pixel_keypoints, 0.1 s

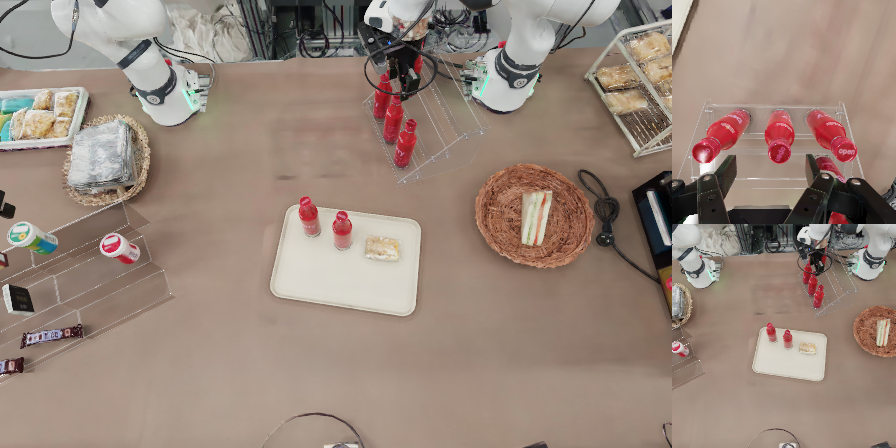R 157 -343 903, 4 37 93, -31 -88 37, 66. Camera 950, -4 -37 -93

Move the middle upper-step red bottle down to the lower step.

R567201431567291437553248442
